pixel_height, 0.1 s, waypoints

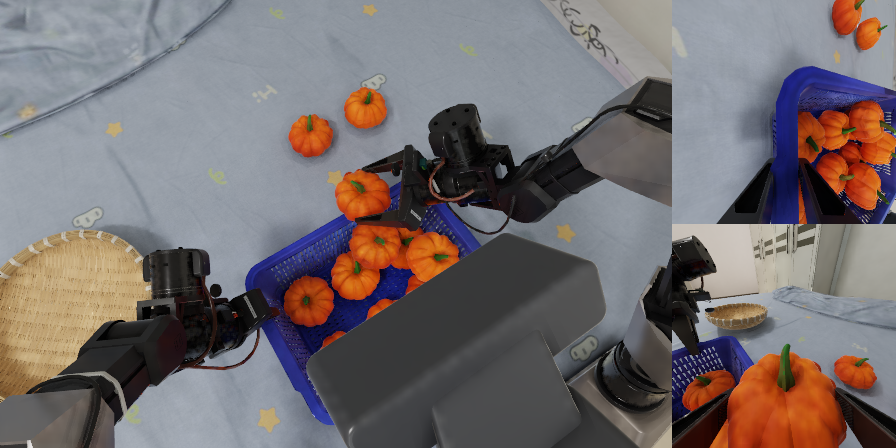R 46 600 284, -82 56 11, 13 0 99, 77. L -102 657 110, 47 84 27, 72 -54 43, 17. Camera 747, 0 93 37, 100 0 0

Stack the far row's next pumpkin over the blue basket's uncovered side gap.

R356224157501495501459 L267317090501500501483
